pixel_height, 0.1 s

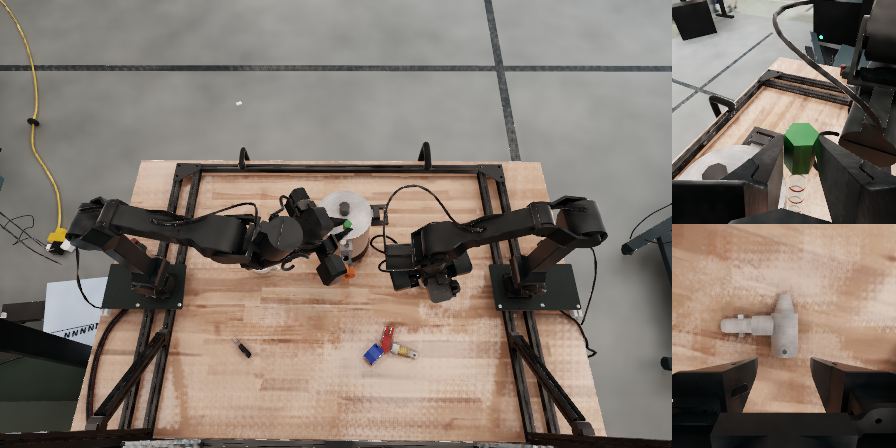R 222 947 326, 12 99 7, 97 -13 21, 48. L 13 698 342, 81 38 46, 45 10 -89, 17. Camera 1017, -1 89 45, 100 1 0

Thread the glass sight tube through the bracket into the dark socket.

R427276070500500500501 L344225304493493492483
